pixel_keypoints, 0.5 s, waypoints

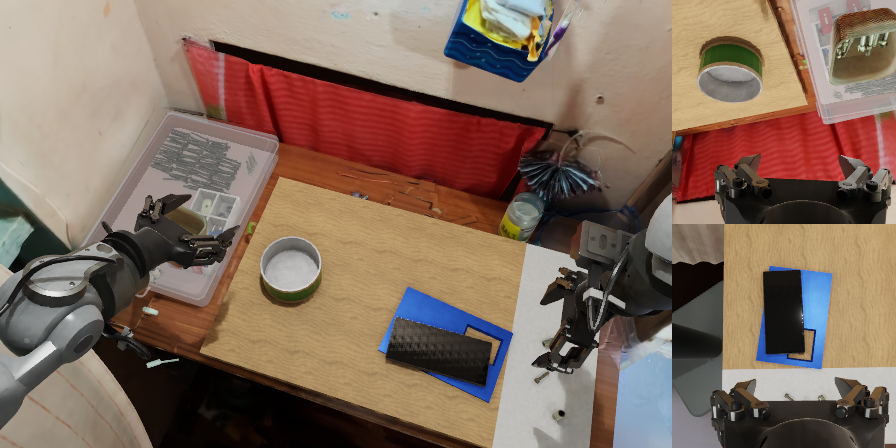R 271 145 740, -16 45 88, 30 -82 48, 89. L -178 -16 799, 40 -35 85, -84 -50 19, 88. Camera 896, 0 -51 -86

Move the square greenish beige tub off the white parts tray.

R753618500697721500707608500 L317511591323481593380537606
